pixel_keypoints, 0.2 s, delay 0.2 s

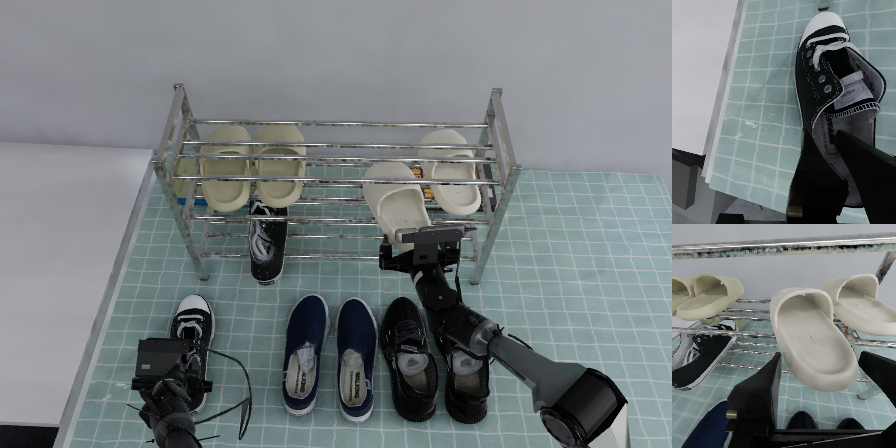R 151 29 1096, -9 -51 85, 99 -8 6, 99. L -316 303 1097, -20 8 98, 98 10 20, 34. Camera 1126, 0 -61 -80

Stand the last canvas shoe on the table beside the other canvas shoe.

R594563492546531499607518502 L335719459355701464327700463
